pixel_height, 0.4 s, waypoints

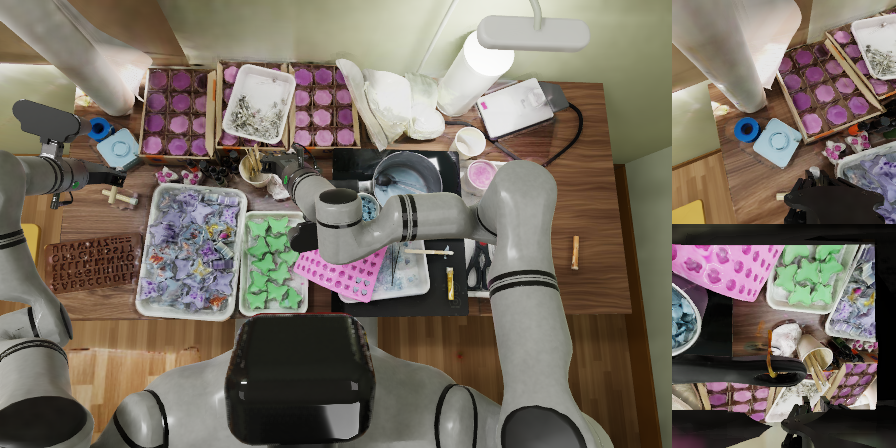R -63 726 251, -31 79 53, -95 -23 -21, 18. L -396 795 231, 4 95 30, 94 7 -34, 12. Camera 896, 7 98 16, 100 -7 0

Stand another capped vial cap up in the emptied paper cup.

R347151206476560537514 L165162144547505471488
